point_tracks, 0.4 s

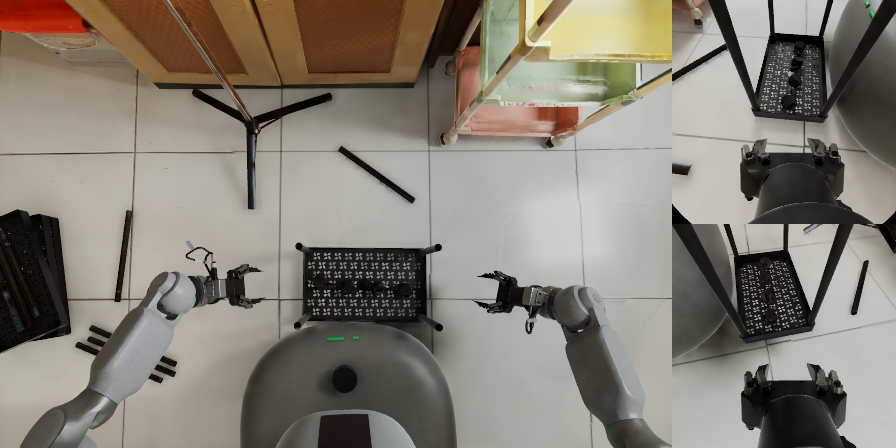R 384 176 1333, -50 -2 87, 21 -97 9, 65. L -203 166 1346, 55 3 83, 11 99 -11, 70. Camera 1492, -2 -10 -99
0: (513.6, 295.5, 1.229)
1: (474.9, 304.4, 1.329)
2: (480.5, 273.6, 1.337)
10: (229.8, 288.0, 1.246)
11: (263.4, 301.1, 1.341)
12: (260.4, 268.3, 1.351)

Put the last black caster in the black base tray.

0: (513.6, 295.6, 1.229)
1: (474.8, 304.7, 1.329)
2: (480.5, 273.5, 1.337)
10: (230.1, 287.8, 1.245)
11: (263.7, 300.9, 1.340)
12: (260.8, 268.0, 1.350)
